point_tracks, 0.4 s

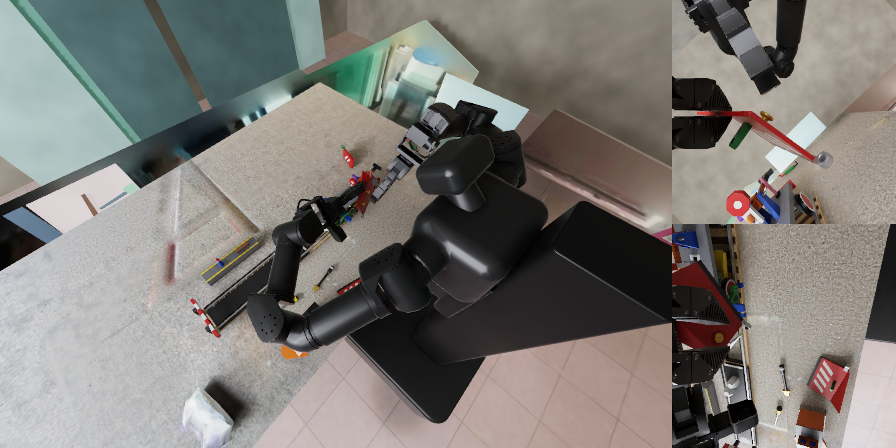R 140 -93 925, -45 61 65, -52 41 -75, 26. L 92 -138 945, 72 -57 39, -51 -5 86, 5. Camera 996, -1 -52 -85
0: (396.0, 172.7, 0.847)
1: (378.2, 195.7, 0.942)
2: (372.8, 200.0, 0.907)
10: (337.6, 203.6, 0.899)
11: (359.6, 186.0, 0.956)
12: (363.6, 185.5, 0.935)

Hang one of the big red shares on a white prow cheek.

0: (398.0, 169.6, 0.840)
1: (379.8, 192.7, 0.936)
2: (374.2, 197.1, 0.900)
10: (313.6, 203.9, 0.890)
11: (335.7, 186.6, 0.955)
12: (339.2, 186.5, 0.940)
